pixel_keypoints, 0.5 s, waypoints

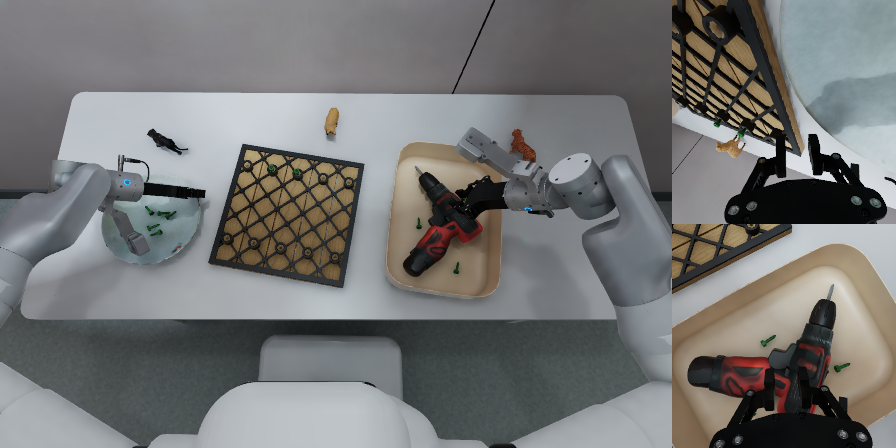R 250 -51 797, -42 0 91, 58 -77 27, 21. L -319 -70 899, 57 1 82, -81 -15 57, 20. Camera 909, 1 -32 -95

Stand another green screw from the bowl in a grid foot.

R671456500619472501627453499 L286446493329457500336474508
